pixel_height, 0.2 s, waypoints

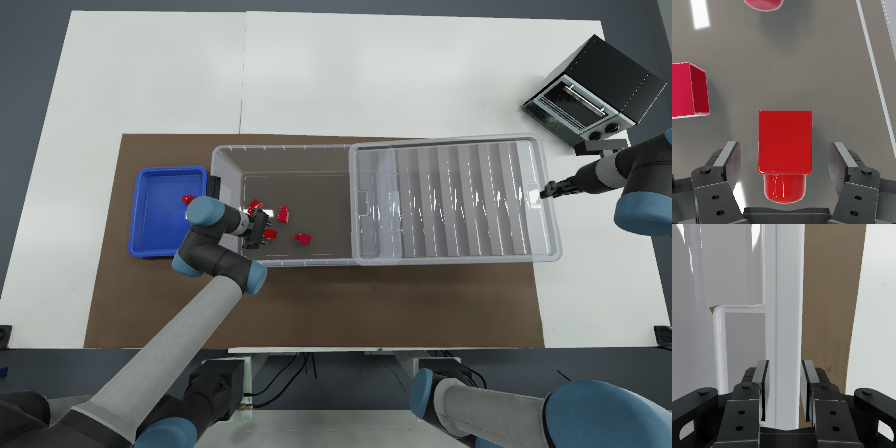R 630 622 198, 7 100 0, 100 -7 3, 20. L -235 826 109, 25 97 -6, -22 0 -97, 55. Camera 863, 2 99 17, 100 -2 0

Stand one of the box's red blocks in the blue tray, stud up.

R552193241500500500481 L266233032500500500499
